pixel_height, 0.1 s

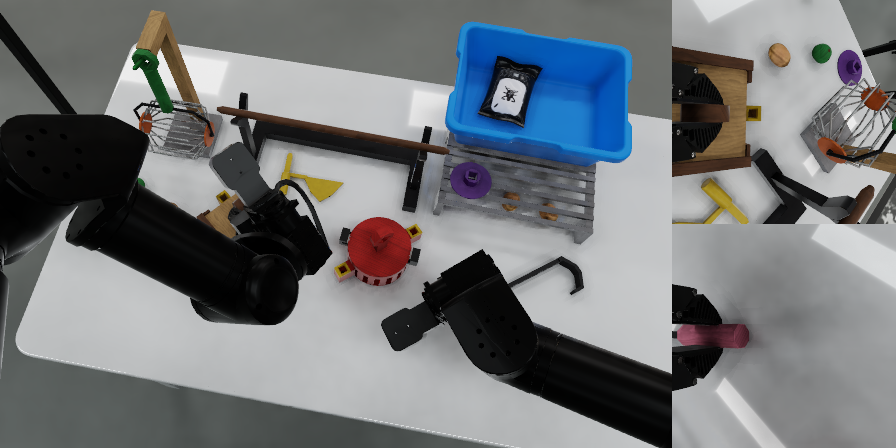R 229 875 230, 30 94 16, -45 0 89, 20. L -152 797 365, -42 76 49, 76 0 65, 14. Camera 896, 0 92 39, 100 0 0

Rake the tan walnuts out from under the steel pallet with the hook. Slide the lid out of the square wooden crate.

R476303026500501500487 L242209104500500500486
